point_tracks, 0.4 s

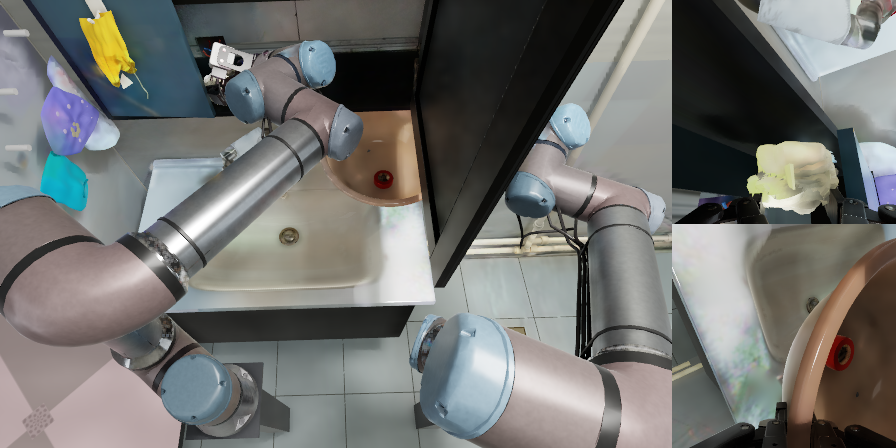R 238 -129 932, -49 10 87, -79 -48 -39, 16. L -260 -310 886, -75 -13 65, -49 77 -41, 50. Camera 1008, -2 -48 -88
0: (480.5, 155.0, 0.828)
1: (444.2, 172.1, 0.938)
2: (433.6, 163.8, 0.925)
10: (251.2, 77.1, 0.808)
11: (207.8, 93.0, 0.871)
12: (227.3, 73.2, 0.900)

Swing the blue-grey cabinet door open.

0: (480.4, 155.0, 0.828)
1: (441.8, 170.3, 0.936)
2: (435.9, 165.7, 0.928)
10: (244.1, 95.0, 0.782)
11: (211.4, 99.4, 0.863)
12: (221.7, 91.5, 0.874)
